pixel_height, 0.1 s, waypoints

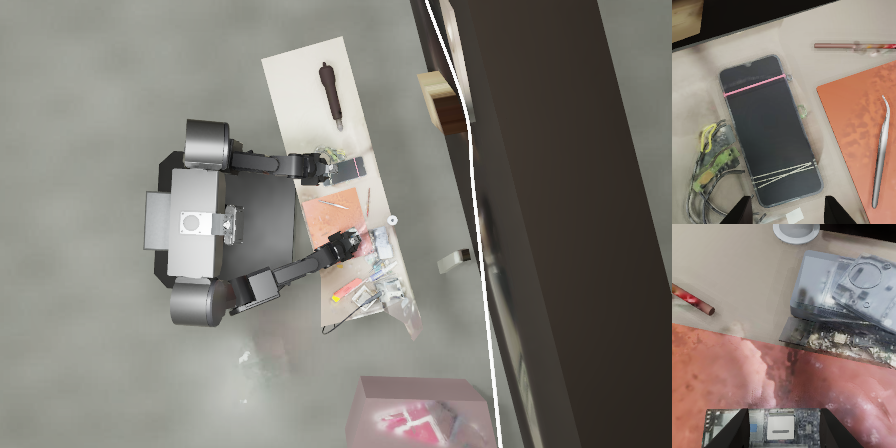R 131 1981 -49, 67 64 36, 48 0 -88, 31. L 23 1834 168, 58 81 -3, -5 0 -100, 31. Base. Camera 2005, 3 100 0, 100 -3 0

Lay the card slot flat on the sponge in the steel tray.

R356237024501500499501 L326172171500499501501 B499500500
